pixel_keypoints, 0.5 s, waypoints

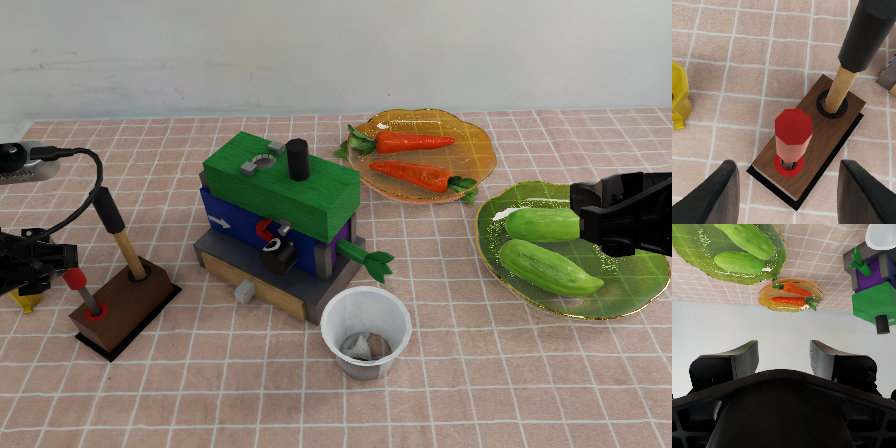R 217 -25 369, -12 -22 97, -99 13 -9, 51. L -290 38 462, -3 8 100, 99 -10 4, 41. Camera 529, -3 -70 -71

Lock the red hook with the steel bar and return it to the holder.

R907543492842464495750486492 L121561511237556508168565509
